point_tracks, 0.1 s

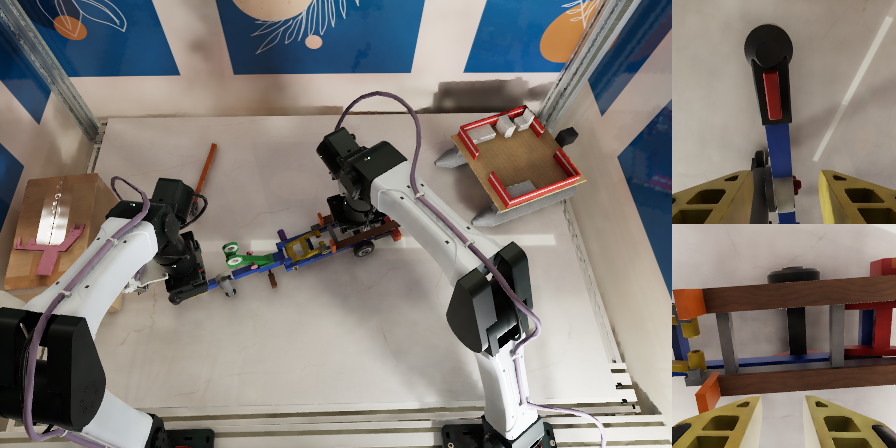R 37 -6 891, -5 29 95, 95 -29 14, 20. L -269 102 881, 5 44 89, -34 -84 43, 32. Camera 905, 0 -48 -88
0: (361.3, 199.7, 0.776)
1: (345.2, 223.9, 0.888)
2: (364.7, 218.0, 0.893)
10: (173.0, 253.1, 0.773)
11: (193.1, 265.4, 0.892)
12: (198.7, 289.4, 0.869)

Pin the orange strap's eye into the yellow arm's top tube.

0: (377.3, 215.0, 0.754)
1: (357.4, 232.4, 0.870)
2: (384.0, 228.8, 0.872)
10: (168.9, 243.4, 0.769)
11: (193.6, 252.2, 0.889)
12: (194.6, 275.6, 0.872)
